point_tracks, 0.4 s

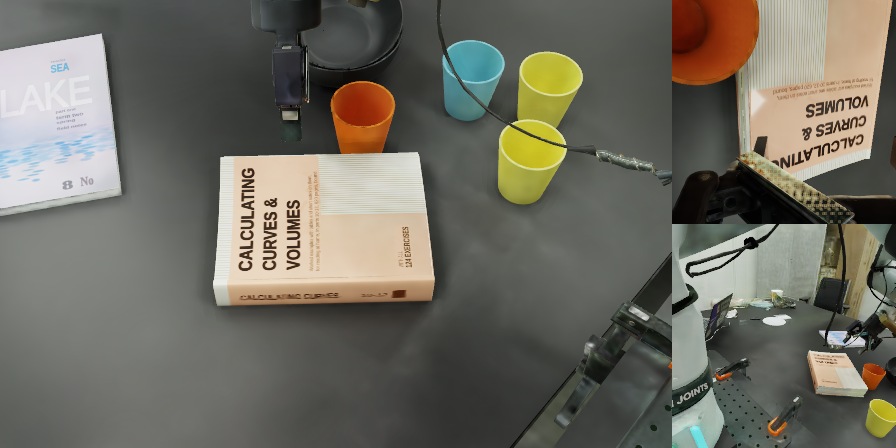R -49 -106 938, 2 92 40, 4 40 -91, 88. Camera 823, 0 -58 -81
0: (287.4, 21.1, 0.890)
1: (292.6, 115.7, 0.988)
2: (291.3, 144.6, 0.888)

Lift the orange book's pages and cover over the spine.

0: (286.6, 65.1, 0.950)
1: (292.2, 151.8, 1.046)
2: (289.9, 180.7, 0.946)
